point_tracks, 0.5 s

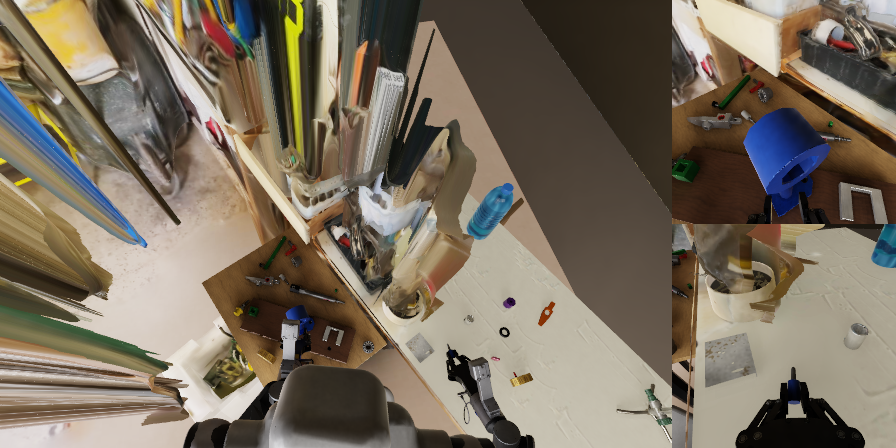R 342 386 1147, -25 -49 83, 96 -25 14, 13. L -113 325 1170, 5 -37 93, 100 6 -2, 32. Camera 1202, 1 -47 -88
0: (475.1, 390.1, 1.047)
1: (447.4, 357.2, 1.144)
2: (457.8, 353.8, 1.149)
10: (292.4, 360.2, 1.059)
11: (306.9, 333.0, 1.170)
12: (289.7, 331.7, 1.171)

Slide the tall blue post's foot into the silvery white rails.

0: (475.1, 390.2, 1.047)
1: (449.5, 356.5, 1.145)
2: (455.7, 354.4, 1.148)
10: (293.9, 353.8, 1.078)
11: (308.1, 327.6, 1.189)
12: (291.1, 326.4, 1.190)
